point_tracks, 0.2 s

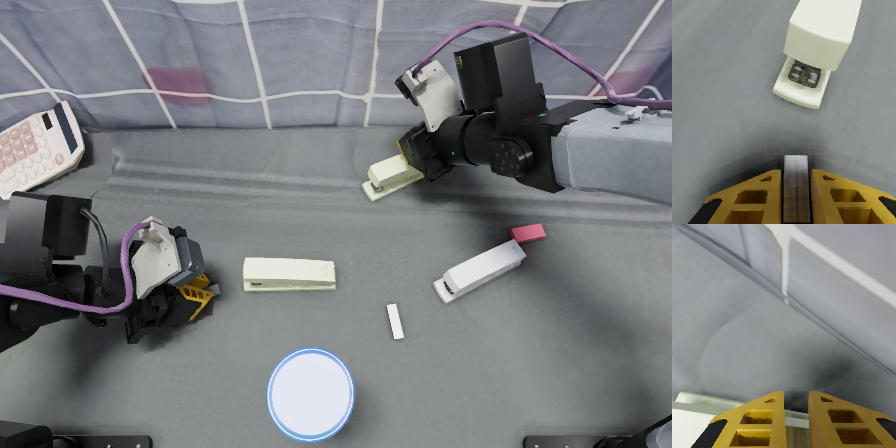R 108 -116 603, -40 -17 90, 80 -55 25, 8. L -172 84 552, 72 9 69, 37 79 -49, 11. Camera 554, 0 -41 -91
0: (471.8, 140.4, 0.495)
1: (405.5, 146.2, 0.599)
2: (420.8, 136.0, 0.606)
10: (98.8, 291.7, 0.469)
11: (204.4, 300.6, 0.544)
12: (199.2, 279.5, 0.559)

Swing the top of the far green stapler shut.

0: (481.9, 132.4, 0.478)
1: (401.9, 148.2, 0.578)
2: (436.7, 123.9, 0.594)
10: (95.8, 287.4, 0.466)
11: (205.2, 303.4, 0.539)
12: (192.2, 257.4, 0.565)
